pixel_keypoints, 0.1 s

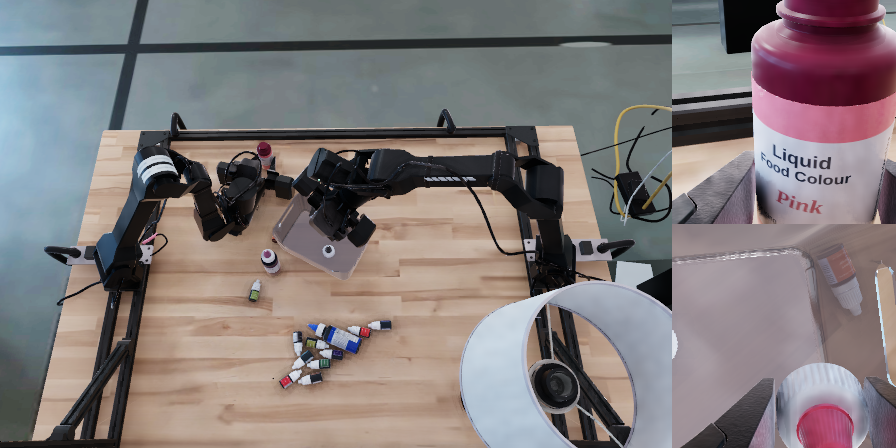R -36 -14 994, -50 33 80, -71 -68 -17, 27. L -172 -158 1162, 26 -79 55, 97 23 -13, 35. Camera 1027, -2 -40 -91

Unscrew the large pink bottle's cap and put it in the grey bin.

R495473551478508549471499556 L413459500434406502427403498
